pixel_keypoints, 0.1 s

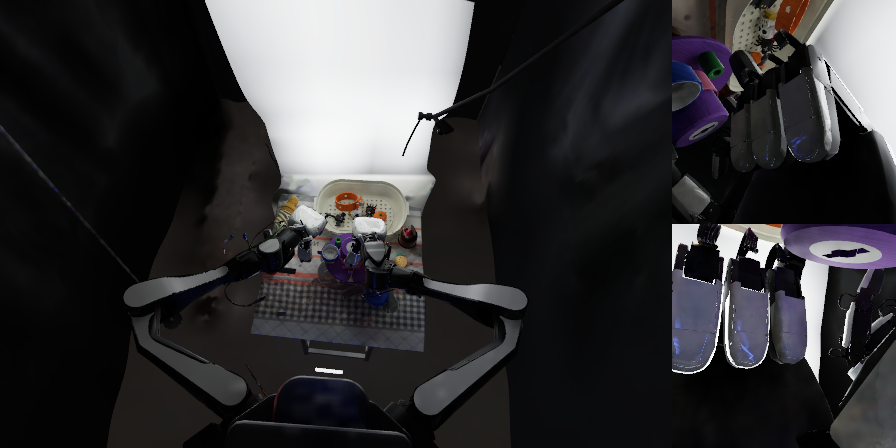R 51 73 1170, -63 26 73, -23 83 -50, 70, tips 33 120 73, 35 23 80, 22 74 7, 37 72 -7, 50 71 -23. L -68 58 1175, 34 54 77, 36 -83 43, 68, tips 21 -119 81, 21 -24 83, 19 -76 9, 34 -74 0, 49 -77 -18. Camera 1162, 1 -52 -86

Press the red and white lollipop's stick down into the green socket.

R546523500519527491516547510t500500500i500500500 L457494523477512520461542528t500500500i500500500
